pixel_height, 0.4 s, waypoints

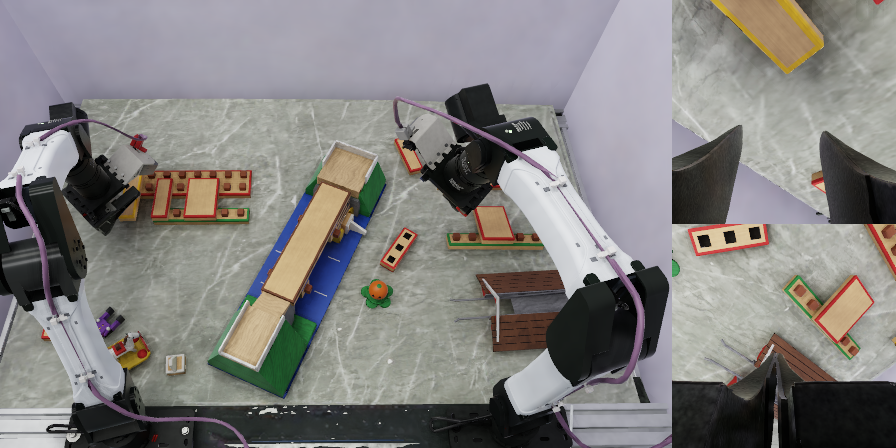R 223 772 518, -15 92 36, 65 -18 73, 0. L -425 912 566, 4 99 16, 73 9 -68, 56. Camera 974, 3 85 52, 100 -3 0

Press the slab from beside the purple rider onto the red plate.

R455204202500500500500 L064268072508442488501
